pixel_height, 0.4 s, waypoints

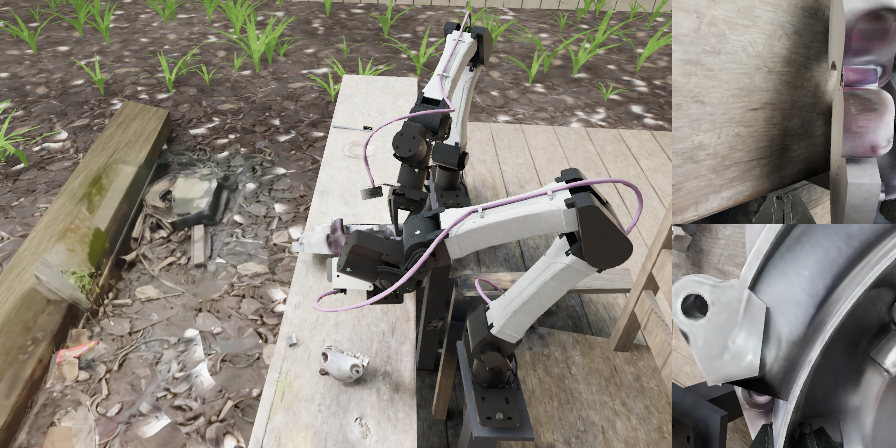R 133 745 936, -23 77 -60, -10 59 80, 9. L 65 723 777, -22 66 72, -2 -74 67, 0. Camera 894, 0 61 79, 100 0 0

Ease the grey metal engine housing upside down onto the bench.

R388199193470513493491 L371254168504494503500
